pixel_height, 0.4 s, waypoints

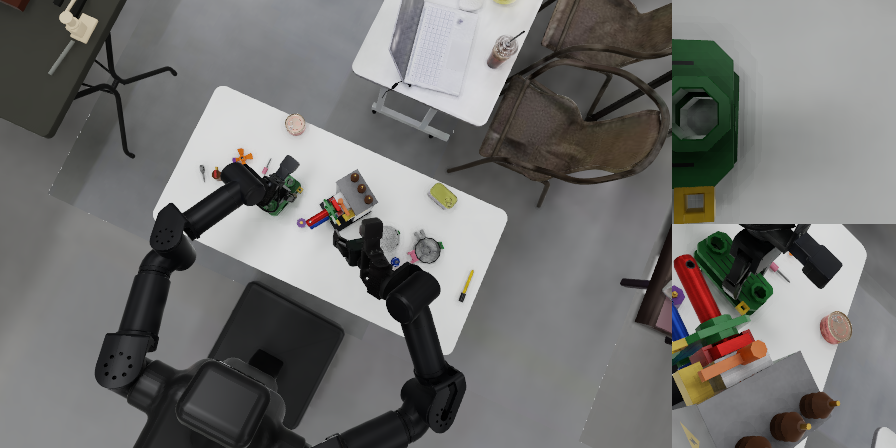R 37 1078 81, -32 74 59, 95 26 18, 69. L -185 1351 256, 15 97 20, 78 1 -63, 76. Camera 1383, 0 100 10, 100 0 0

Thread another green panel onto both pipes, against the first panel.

R349232306501500499501 L283196073509502480488
